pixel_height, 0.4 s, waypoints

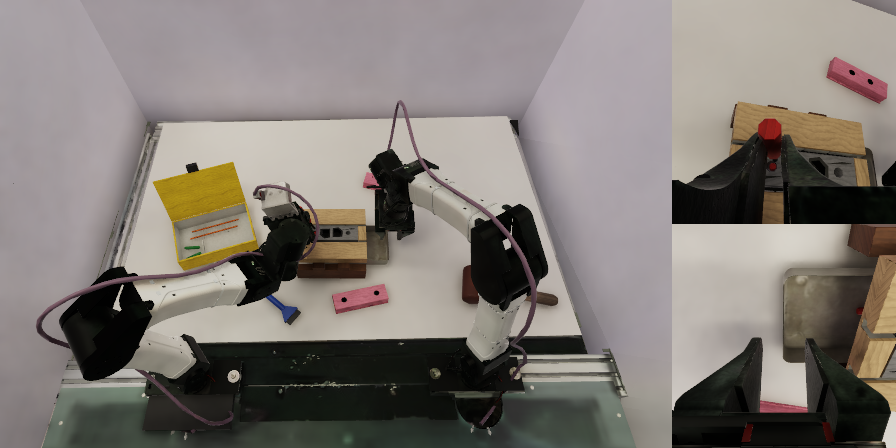R 130 861 498, -2 97 25, -100 -2 0, 38. L -81 774 495, 6 24 97, 95 -32 2, 13. Camera 944, 0 85 52, 100 0 0

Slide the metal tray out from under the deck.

R390233081501501499501 L303219158498501502487
